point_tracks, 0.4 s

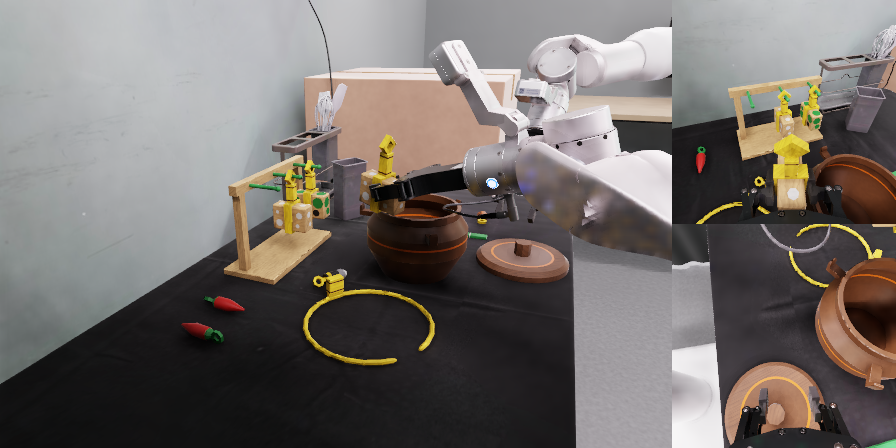R 292 -24 775, -36 91 -21, -83 -21 52, 43. L 73 -52 658, -67 5 74, 69 -33 65, 33. Camera 364, -2 -93 -37
0: (536.9, 144.6, 0.800)
1: (537.0, 213.3, 0.759)
2: (496.9, 205.5, 0.792)
10: (464.8, 174.9, 0.569)
11: (400.6, 181.0, 0.675)
12: (376.6, 191.8, 0.641)

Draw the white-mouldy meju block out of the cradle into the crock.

0: (512.6, 120.2, 0.776)
1: (520.0, 192.6, 0.742)
2: (477.7, 186.6, 0.766)
10: (515.8, 181.0, 0.540)
11: (448.9, 179.2, 0.651)
12: (426.7, 187.0, 0.628)
